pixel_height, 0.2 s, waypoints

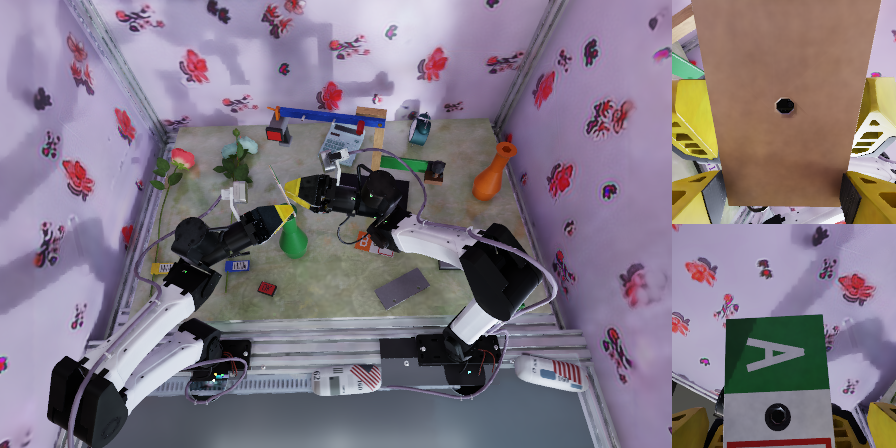R -106 616 446, -98 -19 9, -13 87 47, 80. L -113 632 405, 88 -12 45, 13 -86 -49, 57. Camera 942, -2 86 51, 100 2 0

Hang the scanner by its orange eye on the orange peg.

R288188332501501500501 L287212310500500500489
